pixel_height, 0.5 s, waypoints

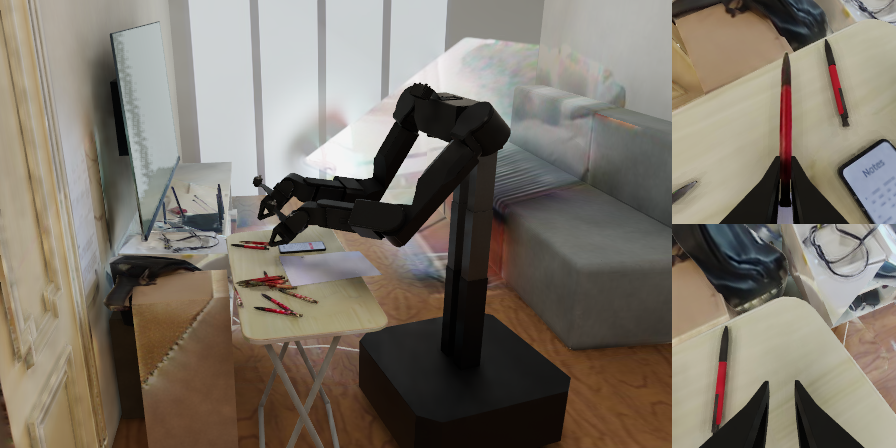R -259 710 2027, -63 75 17, 26 -1 97, 19. L -205 739 1848, -68 69 25, 33 -2 94, 8. Camera 803, 0 34 94, 100 0 0

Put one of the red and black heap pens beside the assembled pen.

R262216093500500500501 L267246036500511502492
